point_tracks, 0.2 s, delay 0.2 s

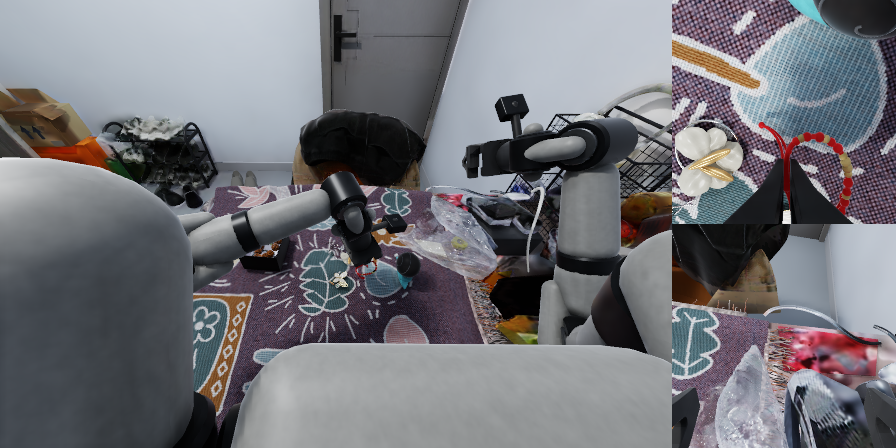R 345 -147 542, 8 -19 98, 99 -12 -10, 89. L 75 91 586, 28 60 75, 32 67 -67, 3. Base. Camera 551, 0 -70 -72
0: (522.5, 154.6, 0.425)
1: (461.3, 163.3, 0.547)
2: (511.3, 156.3, 0.537)
10: (355.5, 232.6, 0.496)
11: (368.0, 264.1, 0.578)
12: (364.2, 256.9, 0.594)
base: (0.000, 0.000, 0.000)

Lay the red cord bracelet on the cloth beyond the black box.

10: (355.2, 230.8, 0.495)
11: (367.5, 261.9, 0.578)
12: (364.2, 255.6, 0.591)
